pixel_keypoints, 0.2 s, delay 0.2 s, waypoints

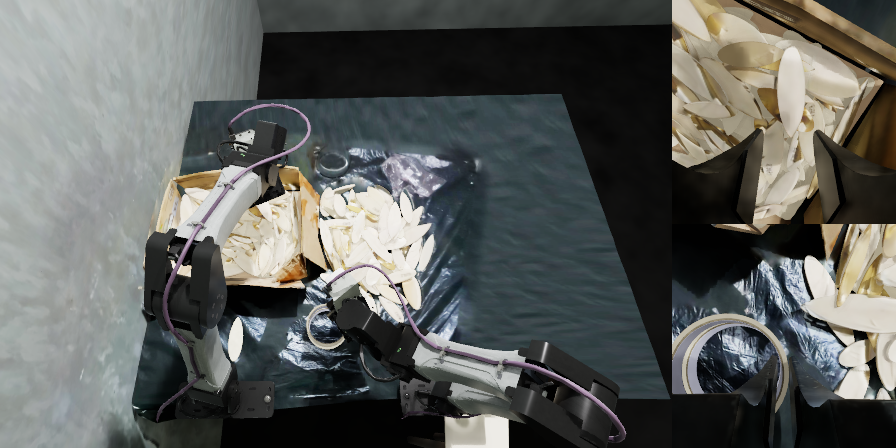R 9 192 882, -49 -29 82, 78 -57 27, 10. L -178 -66 938, -29 -4 96, 89 -39 25, 41. Camera 918, -1 -45 -89

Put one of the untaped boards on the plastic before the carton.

R534671500501633502508624499 L436456513441453513414467508
